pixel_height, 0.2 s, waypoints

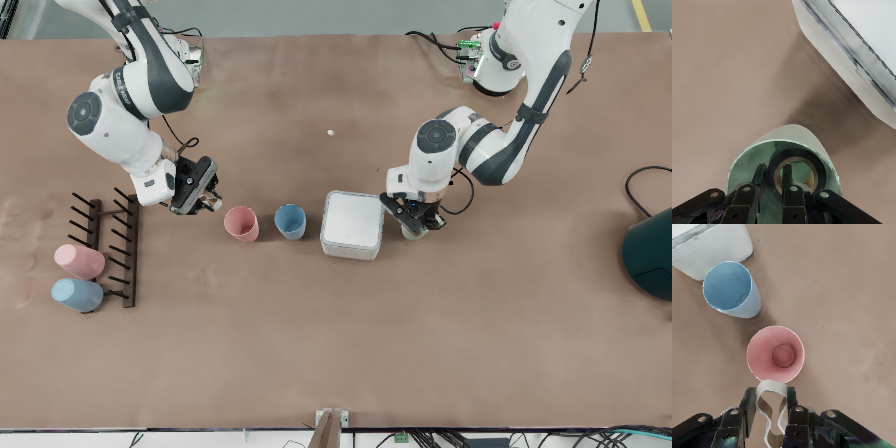R -306 855 371, 28 96 -2, -50 13 -86, 26. L 202 970 361, 10 99 -10, -65 14 75, 14. Camera 1054, -2 94 35, 100 2 0

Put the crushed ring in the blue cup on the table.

R229204200493487487474 L420224084500500500487
